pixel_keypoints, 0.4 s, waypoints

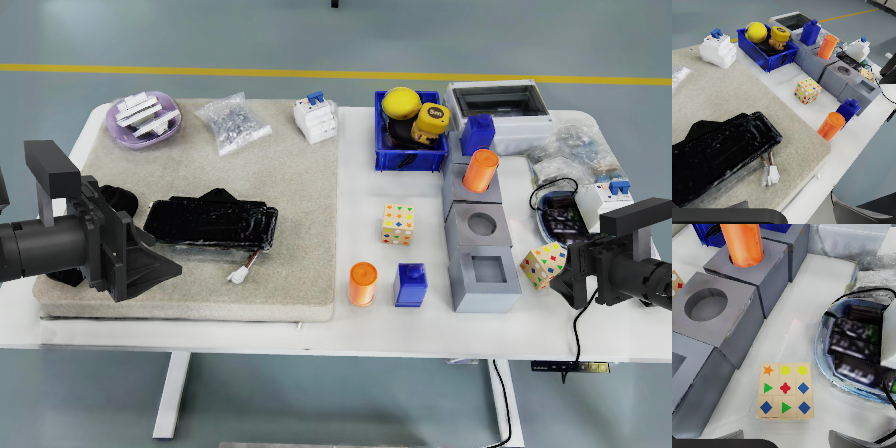R 390 90 692, -27 -20 94, 94 -27 21, 74. L -225 42 540, 71 -16 69, 68 43 -59, 74. Camera 687, 0 -57 -82

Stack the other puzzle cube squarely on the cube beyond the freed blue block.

R773601582693573572736552566 L214585500342579497308523502
